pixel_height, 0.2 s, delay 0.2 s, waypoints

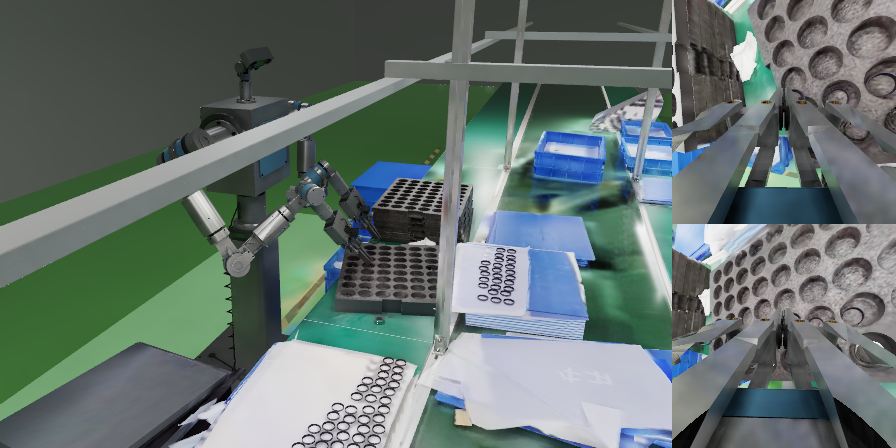R 108 809 1857, 58 78 25, -24 45 -86, 1. L 151 812 2098, 53 81 23, -39 47 -79, 1. Camera 909, 0 34 94, 100 0 0

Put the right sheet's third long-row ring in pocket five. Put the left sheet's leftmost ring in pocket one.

R368261087500500500499 L372237088499500500499
